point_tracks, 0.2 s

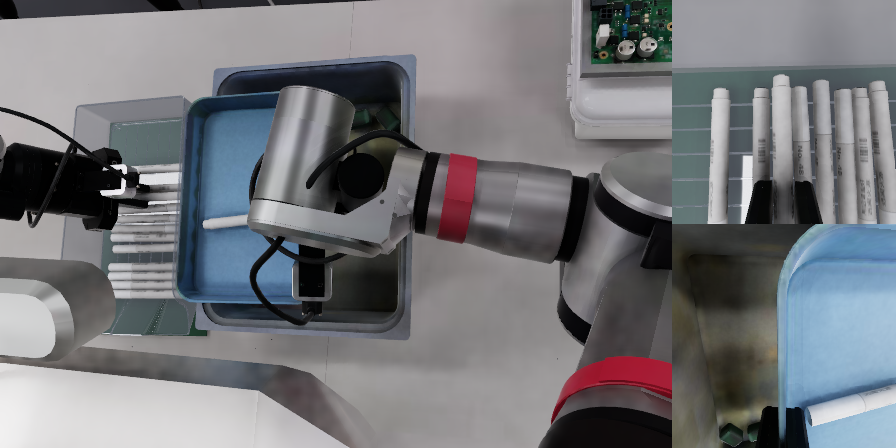R -21 -12 741, 3 14 99, -100 -2 3, 2. L -306 -42 943, 68 12 72, -1 99 -15, 13. Camera 856, -26 -14 -96
0: (311.6, 195.6, 0.623)
1: (327.7, 214.5, 0.741)
2: (309.2, 214.2, 0.742)
10: (59.8, 183.7, 0.856)
11: (137.5, 206.9, 0.940)
12: (138.8, 186.2, 0.945)

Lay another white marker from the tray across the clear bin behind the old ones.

0: (311.6, 195.5, 0.623)
1: (326.7, 214.5, 0.741)
2: (310.3, 214.2, 0.742)
10: (59.8, 183.6, 0.856)
11: (137.7, 205.1, 0.941)
12: (138.8, 187.6, 0.945)
